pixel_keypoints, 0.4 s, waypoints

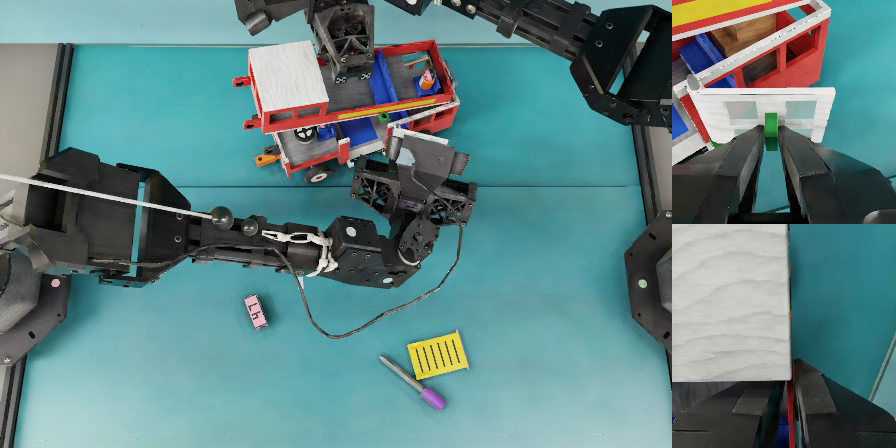R -7 -213 762, -13 32 94, -25 -92 28, 3. L 112 -95 801, 23 -68 69, 96 25 -8, 6. Camera 809, -1 -29 -96

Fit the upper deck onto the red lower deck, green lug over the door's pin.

R508158503497261503493244501 L569484505590397503575392502
